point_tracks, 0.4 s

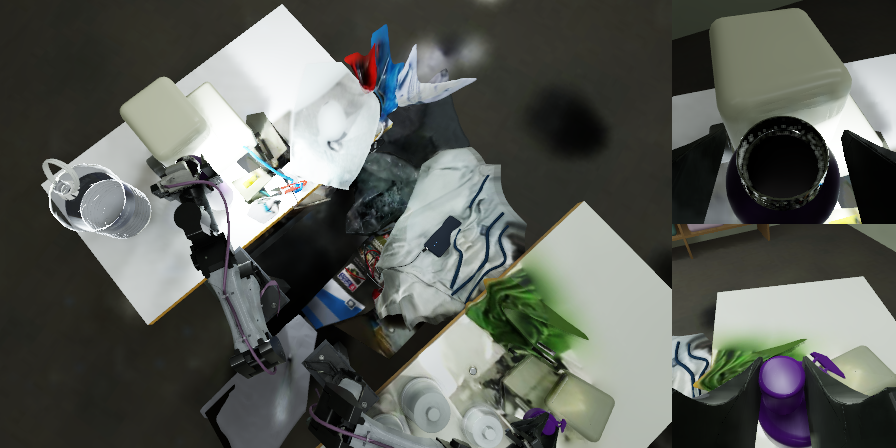R 434 407 843, 85 -52 10, 53 84 -12, 29. L -363 -141 997, -40 -90 19, 92 -40 6, 87. Camera 1256, 0 -17 -99
0: (502.3, 459.0, 0.831)
1: (542.7, 413.9, 0.846)
2: (557.0, 435.3, 0.840)
10: (201.5, 209.6, 0.973)
11: (205.4, 156.6, 1.000)
12: (163.8, 173.8, 0.993)

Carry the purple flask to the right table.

0: (502.3, 458.9, 0.831)
1: (546.9, 420.1, 0.844)
2: (552.8, 428.9, 0.842)
10: (201.6, 209.6, 0.974)
11: (197.3, 160.0, 0.999)
12: (171.8, 170.4, 0.994)
